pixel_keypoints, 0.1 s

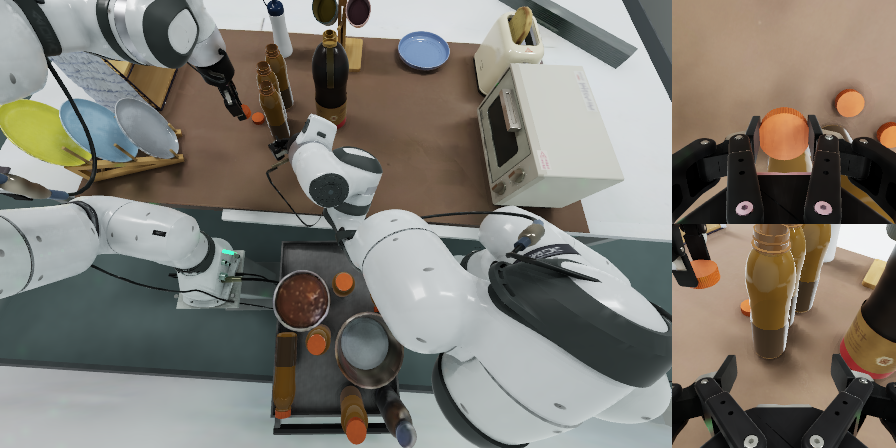R -124 -260 686, -34 -59 73, 90 -43 7, 88. L -270 -318 683, 4 30 95, -34 -89 30, 41. Camera 702, 0 -32 -95

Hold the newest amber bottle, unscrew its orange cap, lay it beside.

R481387478451385489486363500 L399316638416356607418364625
